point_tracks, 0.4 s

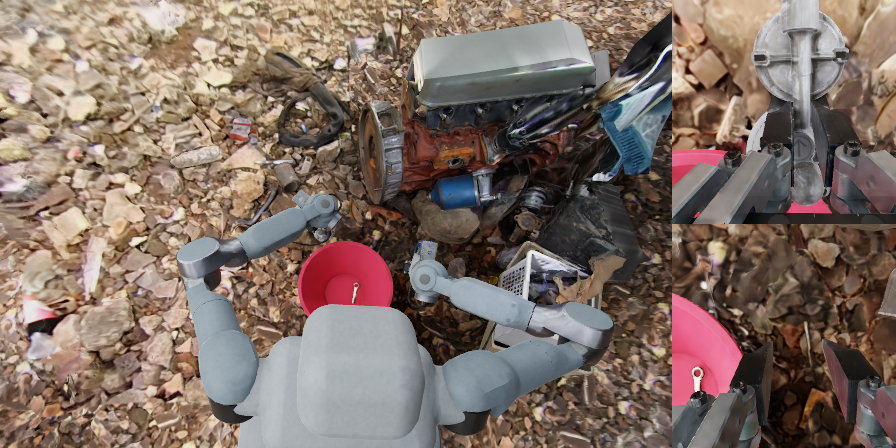R 254 135 1388, 6 0 100, 98 17 -5, 34. L -69 -2 1491, -9 13 99, 63 -76 16, 12. Camera 1577, 1 -36 -93
0: (419.7, 270.0, 1.268)
1: (406.3, 264.4, 1.389)
2: (422.8, 267.3, 1.386)
10: (317.7, 218.7, 1.372)
11: (318.9, 220.0, 1.493)
12: (313.0, 227.0, 1.488)

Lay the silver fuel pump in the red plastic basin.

0: (419.6, 270.0, 1.268)
1: (406.1, 264.3, 1.389)
2: (422.9, 267.3, 1.386)
10: (324.6, 235.7, 1.348)
11: (325.6, 237.0, 1.469)
12: (320.7, 240.1, 1.466)
